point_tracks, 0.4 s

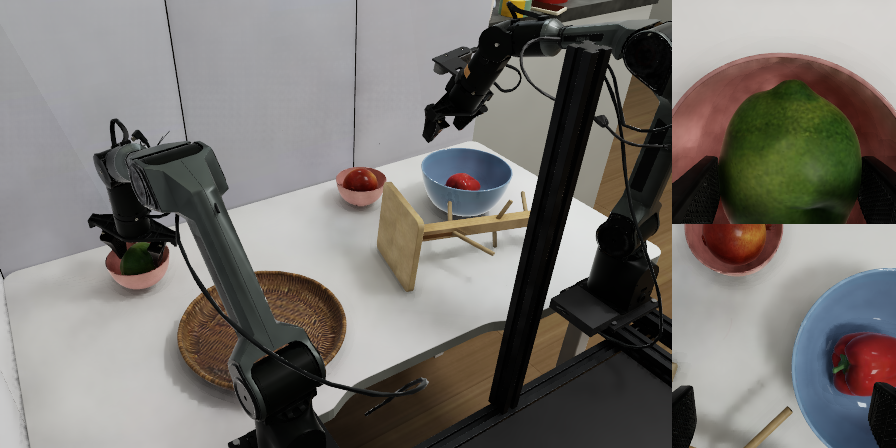R 213 -189 1164, -30 54 79, 78 -34 53, 82. L -368 58 1106, -10 69 72, 97 21 -7, 64. Camera 733, 0 -83 -56
0: (473.1, 84.2, 1.069)
1: (425.9, 135.2, 1.137)
2: (461.0, 121.8, 1.191)
10: (130.4, 209.9, 1.020)
11: (161.6, 260.0, 1.103)
12: (118.9, 250.3, 1.109)

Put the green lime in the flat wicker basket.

0: (408.8, 99.1, 1.160)
1: (368.4, 146.4, 1.223)
2: (400.4, 131.7, 1.283)
10: (145.7, 181.9, 0.963)
11: (167.2, 235.8, 1.045)
12: (146.5, 228.0, 1.054)
